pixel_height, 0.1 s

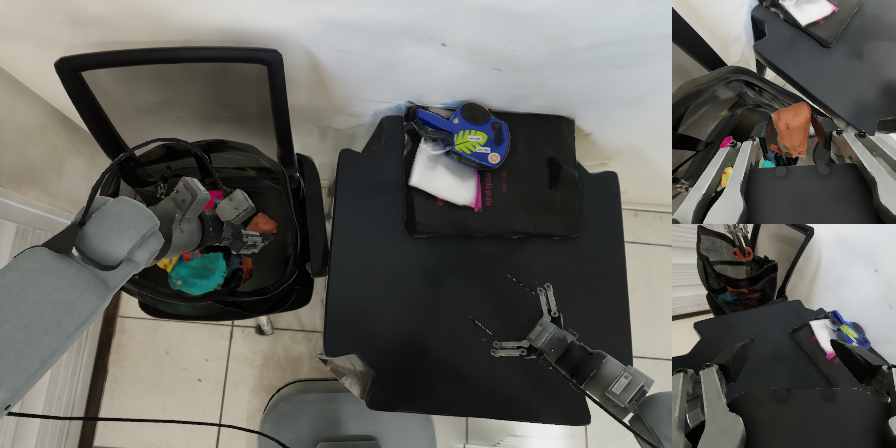R 288 698 23, -57 53 62, 60 -25 76, 100. L -113 750 153, 47 86 20, 61 -15 -77, 50. Camera 894, 3 98 21, 100 -3 0

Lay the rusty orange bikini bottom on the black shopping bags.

R480292195502497499500 L272227149500497498497
